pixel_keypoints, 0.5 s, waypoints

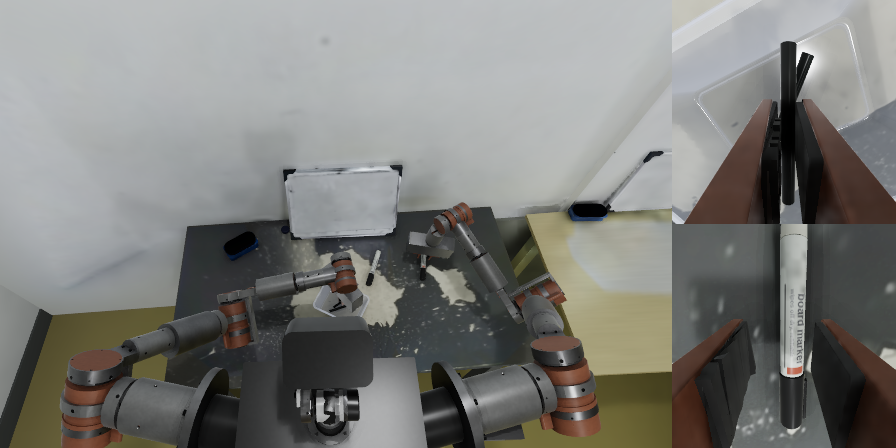R 312 108 1384, 3 37 93, 98 15 -9, 28. L 23 248 1288, 3 54 84, 63 64 -44, 7. Camera 1270, 0 -56 -83

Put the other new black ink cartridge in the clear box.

L505598516508622517504616513
